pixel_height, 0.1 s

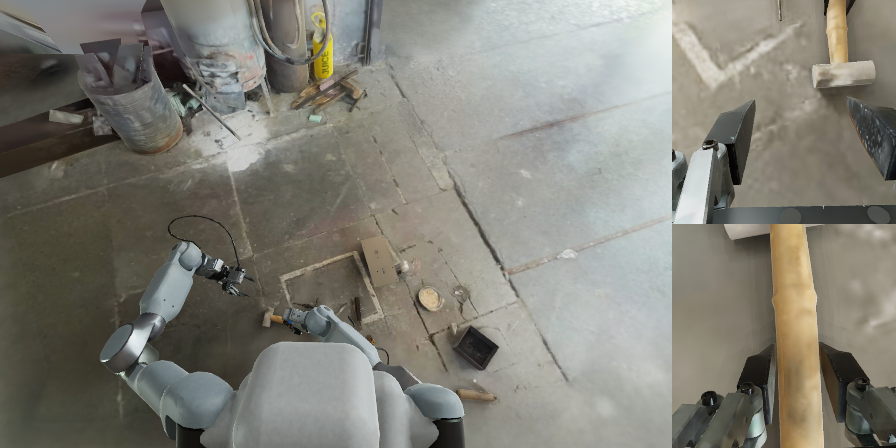R -194 1449 257, -45 89 13, 29 0 96, 29. L -345 1300 364, 55 83 -13, -23 0 -97, 59. Camera 1462, -1 90 44, 100 1 0

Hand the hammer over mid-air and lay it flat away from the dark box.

R291322035500500500485 L250288162500500500499
